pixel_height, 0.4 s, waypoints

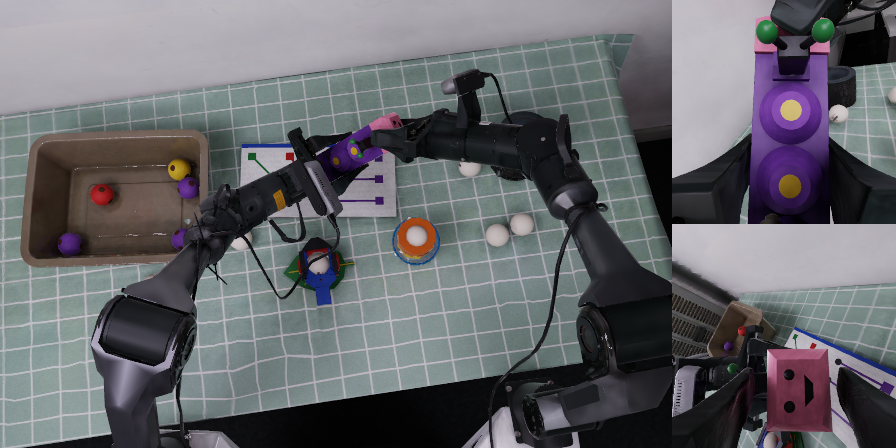R 81 791 325, -81 50 30, 58 64 50, 59. L 23 852 314, 84 19 50, 45 25 -85, 49. Camera 1002, 0 97 23, 100 0 0

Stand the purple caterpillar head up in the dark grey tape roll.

R392132211500499500476 L352153149500500500489
